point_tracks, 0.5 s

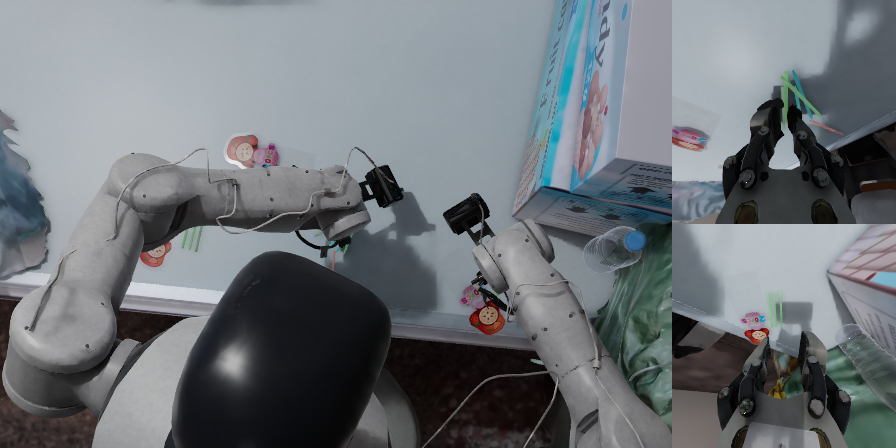R 284 69 1651, 10 9 99, 84 -53 -4, 40. L -1 5 1746, 0 15 99, 44 89 -13, 5. Camera 1737, 0 -15 -99
0: (509.4, 261.7, 1.532)
1: (489.1, 274.6, 1.652)
2: (519.5, 255.7, 1.649)
10: (335.2, 216.3, 1.627)
11: (338.3, 233.1, 1.744)
12: (332.0, 220.4, 1.747)

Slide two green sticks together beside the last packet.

0: (509.3, 261.7, 1.532)
1: (489.0, 274.6, 1.652)
2: (519.5, 255.6, 1.649)
10: (335.0, 212.1, 1.591)
11: (337.4, 228.2, 1.708)
12: (332.4, 218.0, 1.711)
